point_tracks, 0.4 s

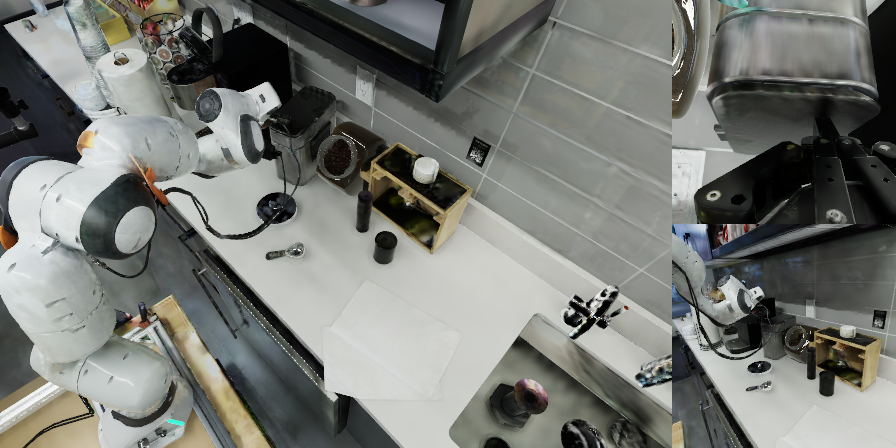R -160 -311 1112, 32 -19 93, -91 -33 24, 0. Camera 956, 0 -58 -81
0: (260.7, 114.5, 1.000)
1: (284.2, 118.7, 1.109)
2: (278.2, 117.0, 1.114)

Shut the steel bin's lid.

0: (259.7, 117.0, 1.007)
1: (283.1, 120.6, 1.116)
2: (277.2, 118.8, 1.121)
